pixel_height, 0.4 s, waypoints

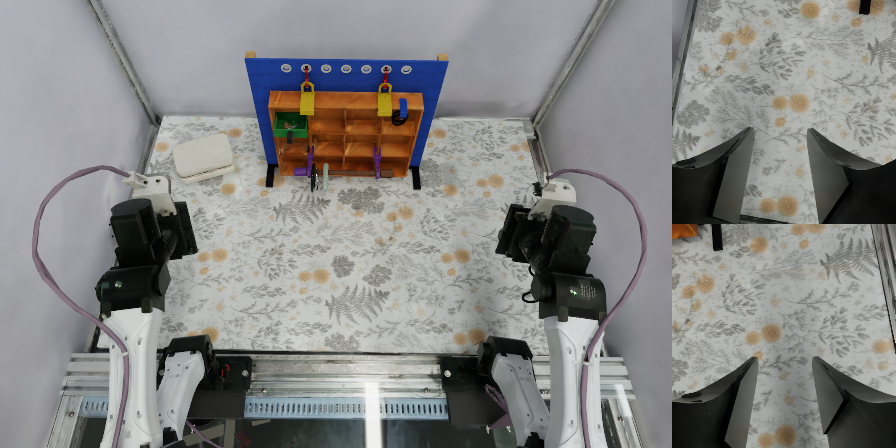R 354 740 401, 7 54 84, 99 5 -12, 46. L -314 744 405, -12 56 82, 99 1 14, 46. Camera 981, 0 87 50, 100 0 0

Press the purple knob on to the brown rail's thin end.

R515237224493503498501 L176235229497498500501
